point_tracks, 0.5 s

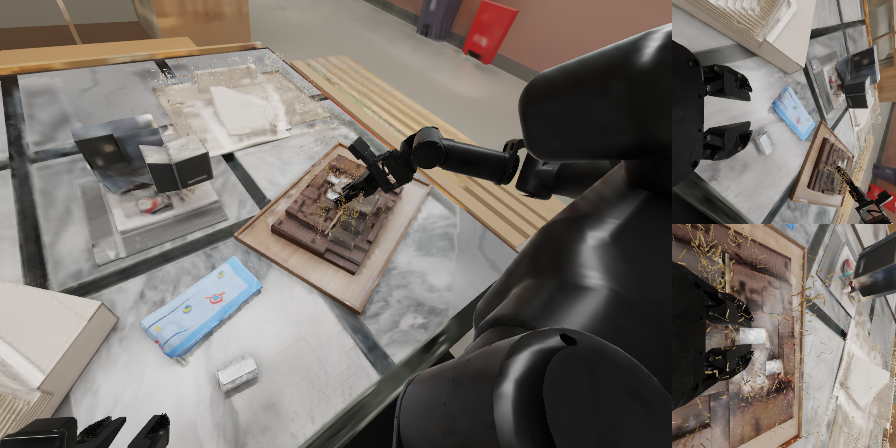R 12 -90 971, -63 25 73, 47 -63 62, 31. L -308 307 452, -15 -3 99, 99 3 15, 40. Camera 732, 13 -64 -75
0: (365.0, 184.4, 0.883)
1: (335.9, 201.4, 0.955)
2: (343.0, 192.7, 0.987)
10: (81.7, 496.3, 0.334)
11: (157.7, 421.1, 0.457)
12: (115.7, 423.7, 0.448)

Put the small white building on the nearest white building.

0: (366.4, 180.6, 0.871)
1: (339.1, 195.5, 0.953)
2: (341.9, 192.0, 0.965)
10: (81.7, 496.0, 0.334)
11: (157.8, 421.0, 0.457)
12: (115.5, 423.5, 0.448)
